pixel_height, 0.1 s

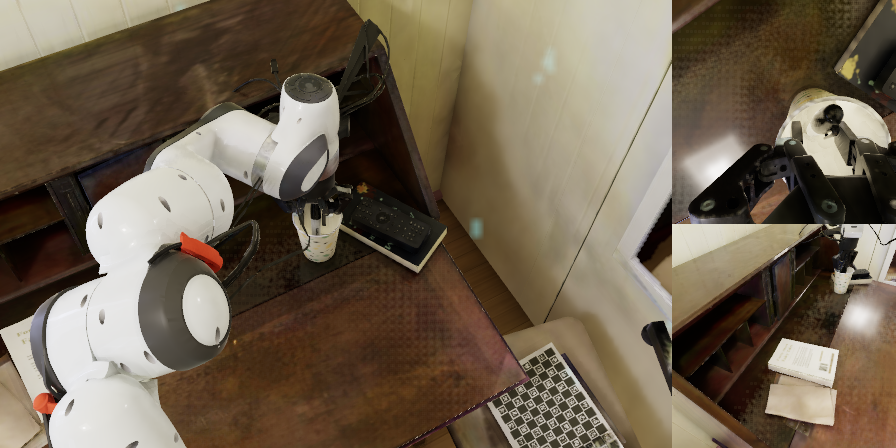R -41 1114 767, -1 100 4, 100 1 -3, 30. Camera 1198, 0 83 56, 100 0 0

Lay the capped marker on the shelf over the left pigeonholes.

R316216083503497499499
